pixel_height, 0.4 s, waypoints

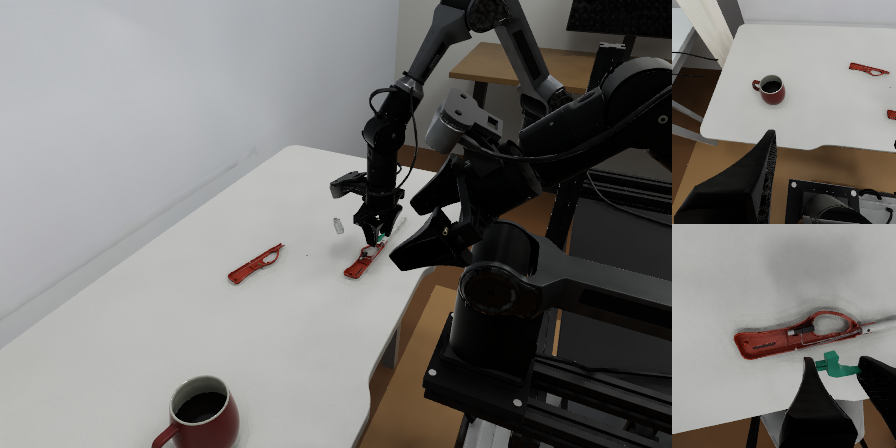R 87 553 820, 1 100 1, 65 -1 76, 41. L 81 270 415, -70 67 23, 30 0 95, 100. Camera 611, 0 54 84, 100 0 0

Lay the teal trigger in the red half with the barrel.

R372246027499498502493 L414227341
